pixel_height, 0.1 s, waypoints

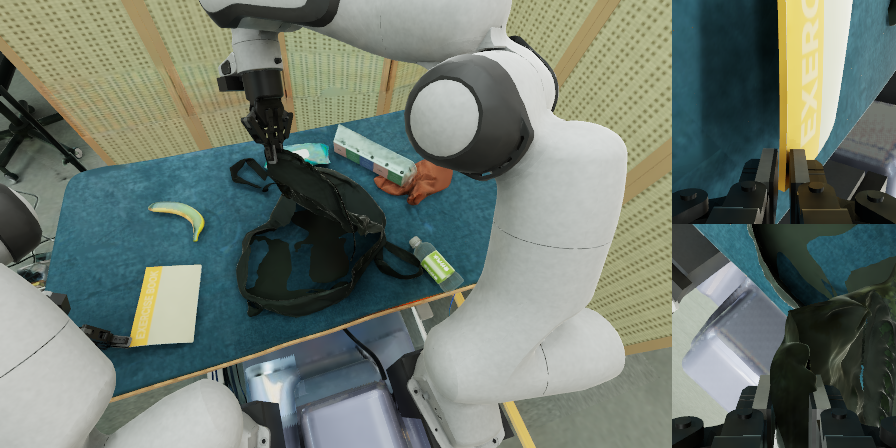R -131 486 467, 11 77 -62, 53 49 69, 13. L -505 765 138, 88 48 -1, 48 -87 11, 6. Camera 808, 0 86 51, 100 0 0

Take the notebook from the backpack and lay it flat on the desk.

R275153322501500500488 L124343034498499506494
